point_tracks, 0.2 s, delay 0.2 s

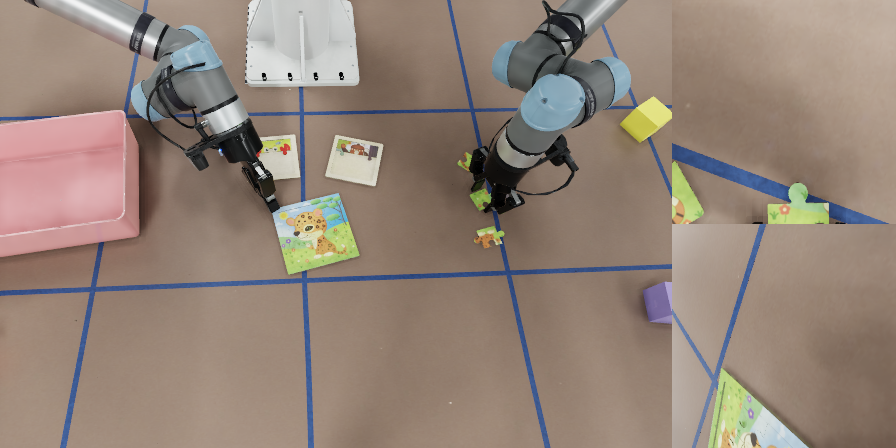R -127 -37 888, 38 82 42, -44 -24 87, 0. L 308 -55 922, -4 41 91, 41 84 -36, 51. Camera 815, 4 -41 -91
0: (244.9, 152.4, 0.837)
1: (274.4, 206.5, 0.879)
2: (271.3, 204.5, 0.897)
10: (505.1, 167.2, 0.813)
11: (492.2, 211.7, 0.909)
12: (474.0, 184.0, 0.935)

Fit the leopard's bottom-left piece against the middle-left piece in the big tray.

0: (244.9, 152.4, 0.837)
1: (274.4, 206.5, 0.879)
2: (271.3, 204.5, 0.896)
10: (504.9, 166.8, 0.813)
11: (486.9, 203.5, 0.916)
12: (478.9, 191.3, 0.927)
